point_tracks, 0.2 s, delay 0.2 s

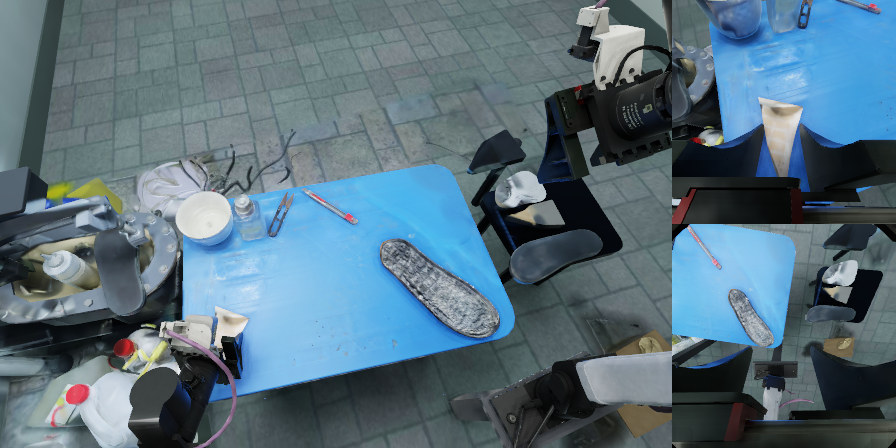R 319 -82 477, -18 5 98, 94 -29 19, 87. L -207 207 652, 10 -61 79, 99 8 -6, 52. Camera 860, 0 -47 -88
0: (669.4, 138.6, 0.359)
1: (538.2, 174.2, 0.467)
2: (602.4, 153.8, 0.486)
10: (198.3, 399.8, 0.558)
11: (243.8, 337.1, 0.650)
12: (205.9, 333.1, 0.655)

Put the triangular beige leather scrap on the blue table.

10: (198.0, 401.1, 0.558)
11: (251.7, 339.6, 0.649)
12: (198.2, 333.1, 0.655)
